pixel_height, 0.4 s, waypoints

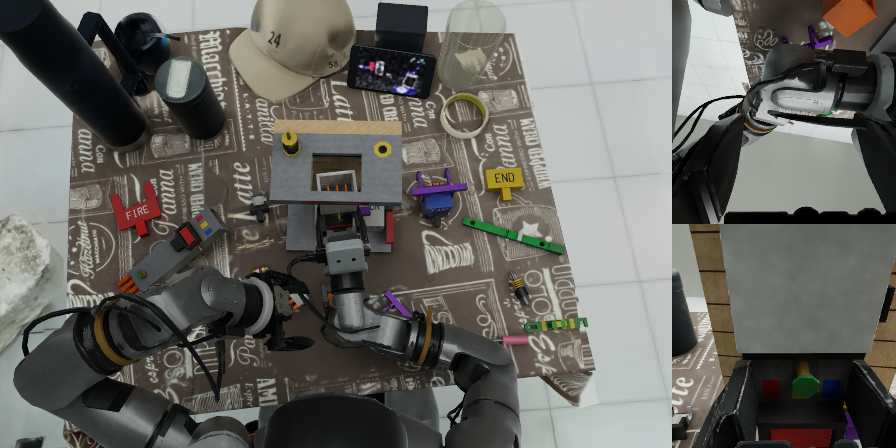R -12 740 238, -11 3 99, 99 1 11, 44. L -52 663 67, 57 82 -3, -14 13 98, 61. Camera 873, -2 96 27, 100 2 0

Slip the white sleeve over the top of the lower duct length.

R339197130501513498456 L306316209500500500499
